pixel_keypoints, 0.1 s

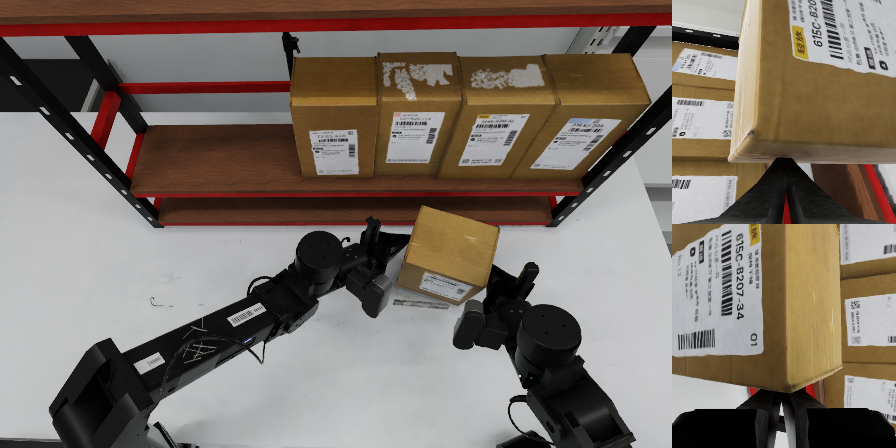R 254 73 650, -6 -65 76, 12 -76 -64, 0. L 115 27 678, 87 -33 37, -7 65 76, 0. Camera 795, -3 -45 -89

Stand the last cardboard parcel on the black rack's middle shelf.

R681659484640569479644556478 L512569478577541465580531463
